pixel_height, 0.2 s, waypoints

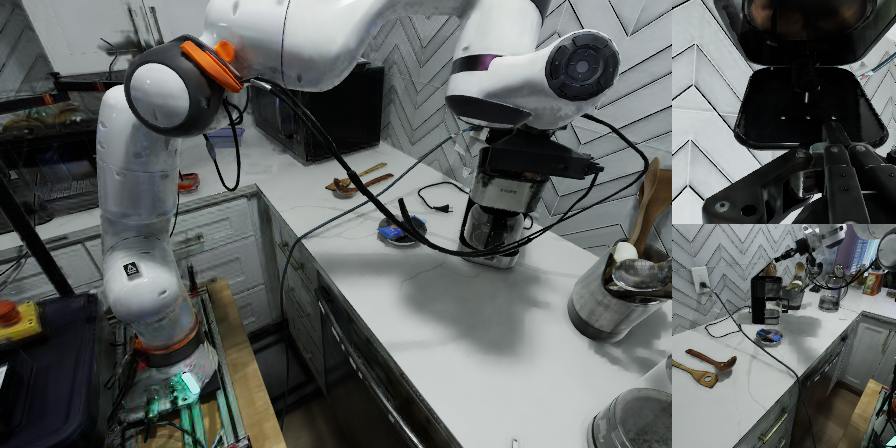R 365 229 649, 33 47 82, -92 -1 38, 0. Camera 579, -1 58 81, 100 2 0

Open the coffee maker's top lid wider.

R530104379497500501501
